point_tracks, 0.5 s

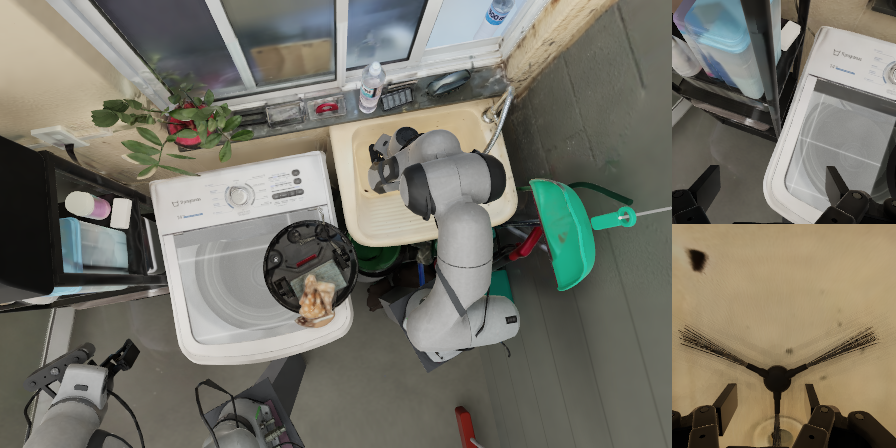R 213 -201 1521, 1 15 99, -18 -97 15, 60. L -501 287 898, -21 -25 95, 87 -49 6, 88. Camera 1311, 0 -14 -99
0: (396.5, 161.2, 1.402)
1: (394.1, 181.0, 1.515)
2: (389.9, 160.9, 1.527)
10: (92.7, 386.2, 0.784)
11: (134.2, 340.2, 0.901)
12: (90.5, 364.6, 0.894)

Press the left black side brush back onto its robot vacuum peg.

0: (395.8, 161.4, 1.414)
1: (393.3, 180.6, 1.528)
2: (389.2, 160.5, 1.539)
